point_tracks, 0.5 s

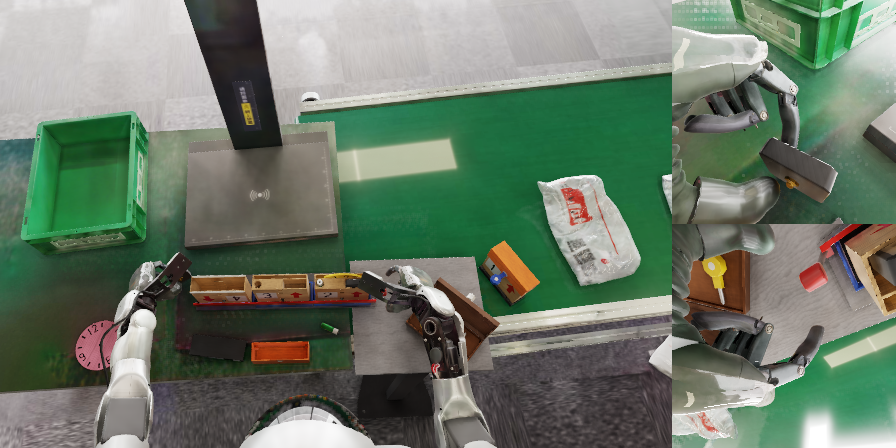R 136 175 1240, -41 49 77, 0 -85 53, 69, tips 23 101 125, 22 182 122, 2 108 56, -15 114 66, -36 110 60. L -439 143 1311, 45 12 88, 49 79 -36, 13, tips 21 -116 120, 23 -139 121, 2 -109 60, -15 -115 69, -37 -114 64. Camera 1300, -1 -43 -90
0: (414.3, 273.2, 1.147)
1: (390.4, 308.7, 1.216)
2: (388.3, 276.6, 1.264)
3: (0.023, 0.101, 0.125)
4: (0.022, 0.182, 0.122)
5: (0.002, 0.108, 0.056)
6: (-0.015, 0.114, 0.066)
7: (-0.036, 0.110, 0.060)
10: (137.5, 275.6, 1.205)
11: (176.0, 281.9, 1.305)
12: (171.4, 271.7, 1.317)
13: (0.021, -0.116, 0.120)
14: (0.023, -0.139, 0.121)
15: (0.002, -0.109, 0.060)
16: (-0.015, -0.115, 0.069)
17: (-0.037, -0.114, 0.064)

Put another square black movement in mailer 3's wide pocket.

0: (414.3, 273.2, 1.147)
1: (390.4, 309.5, 1.215)
2: (388.3, 275.9, 1.265)
3: (0.023, 0.102, 0.124)
4: (0.022, 0.181, 0.123)
10: (134.5, 273.8, 1.181)
11: (174.0, 275.8, 1.283)
12: (171.1, 269.4, 1.289)
13: (0.021, -0.115, 0.121)
